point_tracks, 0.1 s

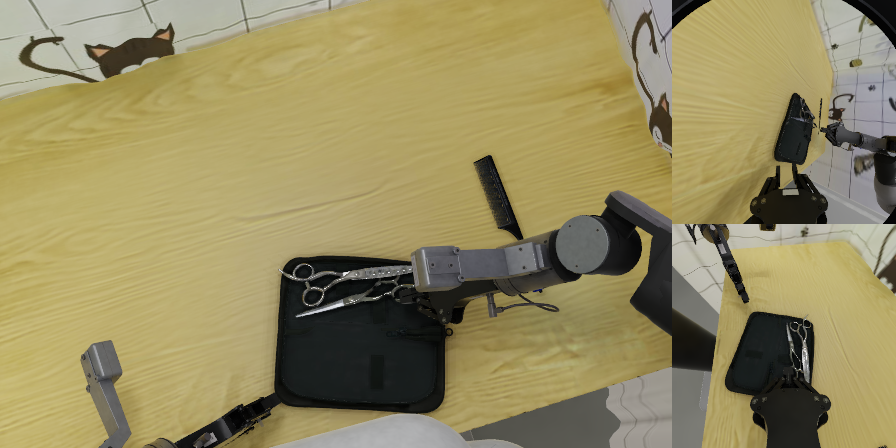R 89 89 1028, -69 26 67, -11 -96 26, 0. L -86 221 1002, 67 -25 70, 51 -53 -67, 22. Camera 1078, 0 -27 -96
0: (488.1, 275.0, 0.948)
1: (409.7, 304.5, 1.026)
2: (407.6, 288.6, 1.031)
10: (184.6, 452.8, 0.918)
11: (272.0, 401.6, 0.988)
12: (256.1, 414.9, 1.016)

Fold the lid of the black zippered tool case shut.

0: (501.0, 283.7, 0.951)
1: (421.3, 313.0, 1.028)
2: (419.0, 297.1, 1.033)
10: (184.6, 452.7, 0.918)
11: (272.0, 401.5, 0.988)
12: (256.1, 414.8, 1.016)
